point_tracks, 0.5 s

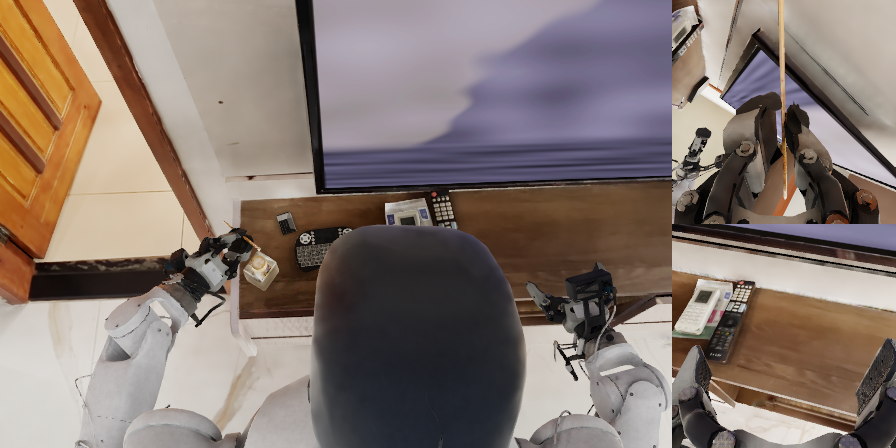R 411 89 1104, -23 -75 62, 97 -25 6, 120. L -174 22 1111, 62 -65 44, -46 -75 -47, 3. Camera 1248, -2 -41 -91
0: (591.8, 328.6, 1.029)
1: (523.4, 282.3, 1.099)
2: (595.4, 263.0, 1.108)
10: (195.6, 280.7, 1.058)
11: (238.9, 231.2, 1.106)
12: (245.5, 240.3, 1.117)

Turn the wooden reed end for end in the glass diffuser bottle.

10: (198.1, 286.2, 1.073)
11: (244.7, 237.8, 1.104)
12: (243.2, 239.6, 1.122)
